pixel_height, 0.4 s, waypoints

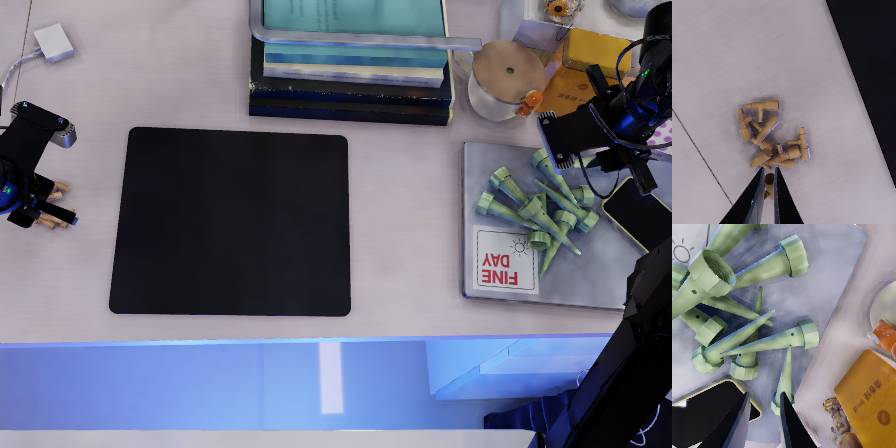R 409 735 415, -1 100 5, -28 -5 96, 20. L -280 800 343, 10 97 24, 92 0 -40, 7. Camera 849, 10 92 38, 99 -11 0

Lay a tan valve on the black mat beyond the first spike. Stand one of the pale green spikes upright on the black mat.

R601149096507508501508 L034203049500500500493
